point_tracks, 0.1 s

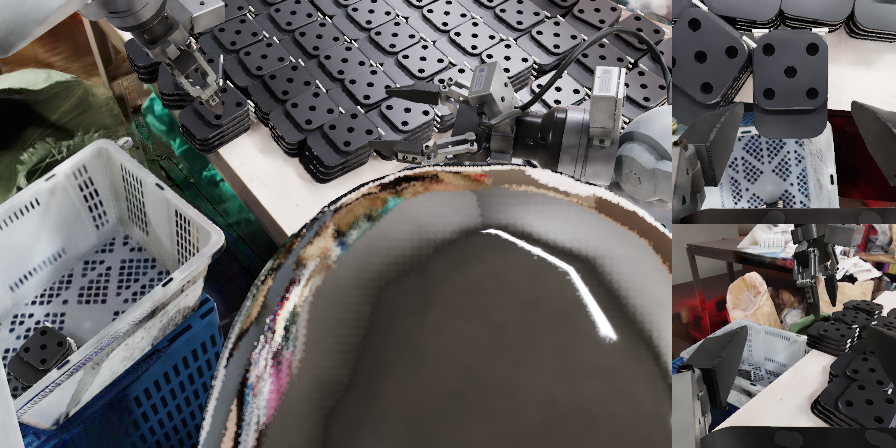R 51 -115 893, -96 -16 24, 27 -78 56, 78. L -170 -165 1036, 24 39 89, 65 62 -44, 71. Camera 827, 0 -58 -81
0: (494.0, 132.2, 0.863)
1: (372.2, 150.8, 0.865)
2: (393.7, 86.8, 0.920)
10: (161.2, 37.4, 0.929)
11: (223.0, 113.8, 1.016)
12: (181.2, 74.3, 1.056)

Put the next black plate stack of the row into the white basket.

0: (493.8, 132.2, 0.863)
1: (371.9, 150.9, 0.865)
2: (393.6, 86.6, 0.920)
10: (158.7, 35.8, 0.928)
11: (220.9, 112.3, 1.015)
12: (178.7, 72.3, 1.055)
